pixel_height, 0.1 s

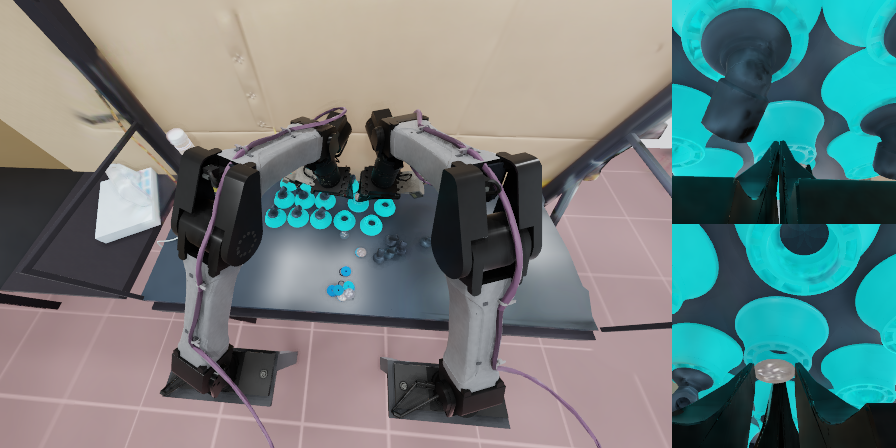R 61 543 373, -5 99 10, -6 10 -99, 23. L 19 550 375, 17 98 11, 24 -15 96, 0. Camera 587, -3 89 46, 100 3 0

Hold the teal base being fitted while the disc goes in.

R363196042500499500495 L348197035499500501500
